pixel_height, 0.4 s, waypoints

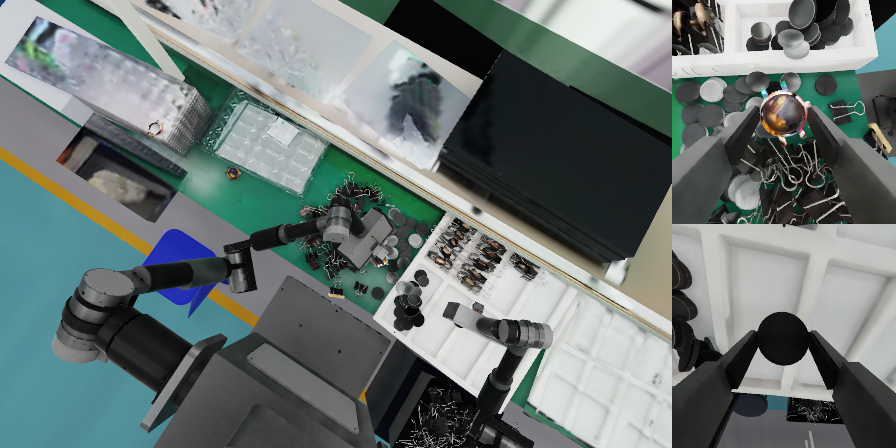R 346 1098 -90, 0 100 0, 89 0 -45, 42. L 115 1088 87, 39 86 -33, -65 0 -76, 40. Camera 1190, -1 99 17, 100 1 0

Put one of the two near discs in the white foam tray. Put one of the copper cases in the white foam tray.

R484331091500501499458 L415278102497496495460
